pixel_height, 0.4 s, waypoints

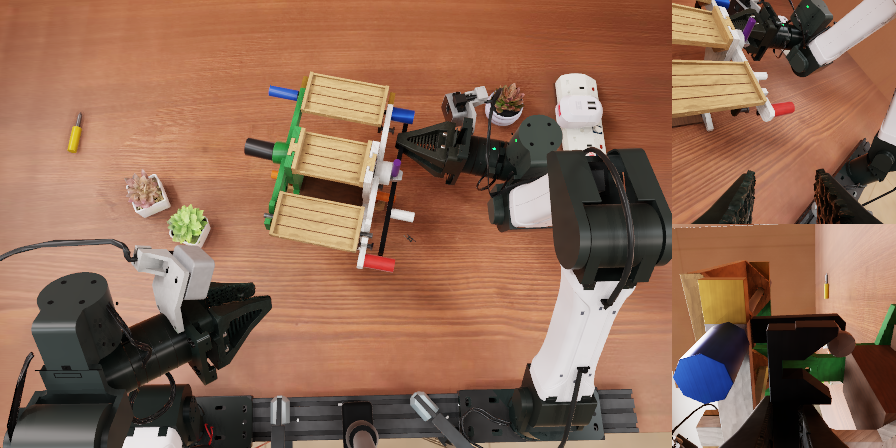R 93 761 363, -98 0 20, -1 100 -2, 12. L -98 616 104, 79 40 48, 62 -51 -60, 27. Camera 880, -1 95 30, 100 1 0

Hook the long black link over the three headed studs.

R403142119500500500488 L264296257507506513501
